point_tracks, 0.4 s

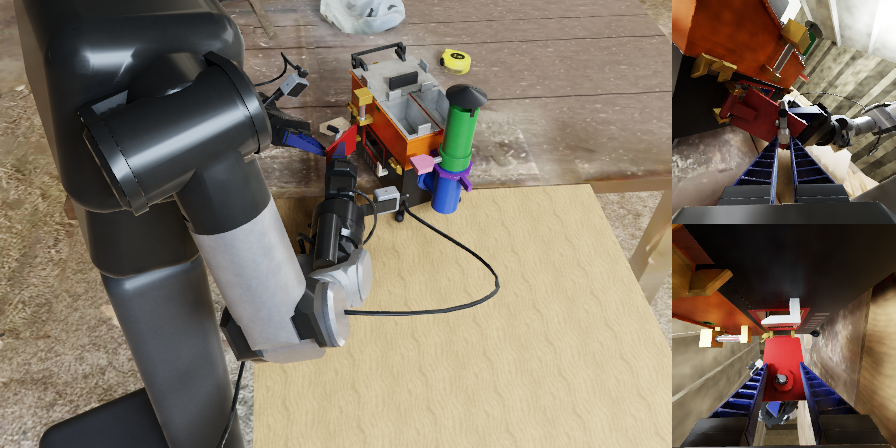R 13 -128 1235, 13 -72 68, 0 69 73, 48. L -21 -135 1240, 81 42 -41, -48 5 -88, 18. Camera 895, 0 -69 -73
0: (334.7, 200.6, 1.153)
1: (343.0, 141.9, 1.210)
2: (342.8, 169.4, 1.259)
10: (275.7, 129.2, 1.290)
11: (319.8, 151.7, 1.224)
12: (329.6, 152.6, 1.257)

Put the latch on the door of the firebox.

0: (334.9, 201.0, 1.153)
1: (343.3, 142.7, 1.211)
2: (343.0, 169.5, 1.259)
10: (275.2, 129.4, 1.290)
11: (321.7, 152.1, 1.232)
12: (326.8, 153.0, 1.250)
